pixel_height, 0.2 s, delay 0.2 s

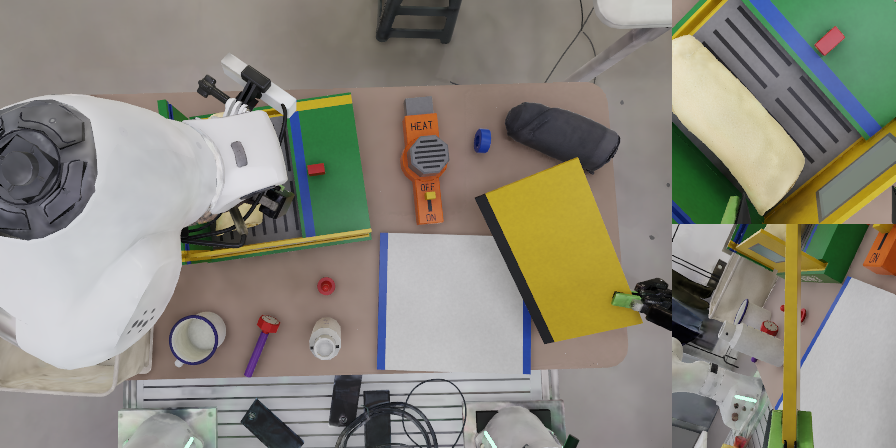R 466 679 -86, -97 20 16, 25 84 48, 7. L -115 530 88, 12 98 16, 88 -3 -47, 71. Camera 845, -1 100 6, 100 1 0

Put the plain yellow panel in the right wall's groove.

R605286191514487488493 L266185336506521493495
